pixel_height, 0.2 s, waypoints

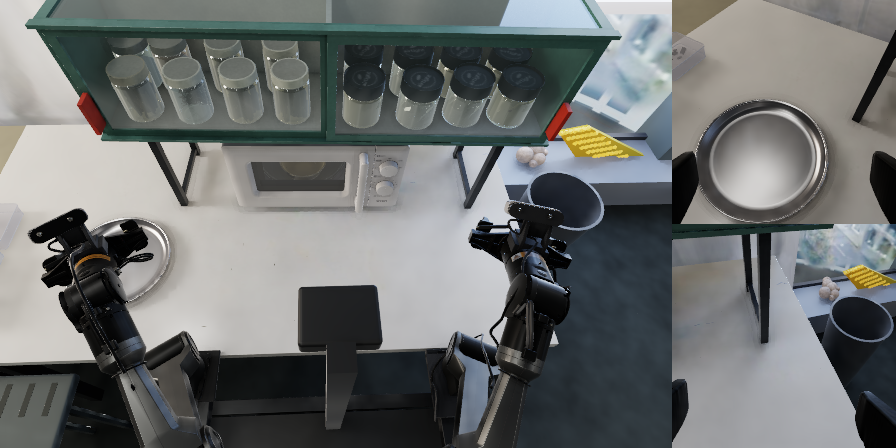R 343 618 384, 25 53 81, 95 1 -30, 98. L -415 628 358, -46 55 70, 83 -1 55, 99. Camera 918, 2 84 54, 100 -2 0

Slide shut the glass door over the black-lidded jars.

done
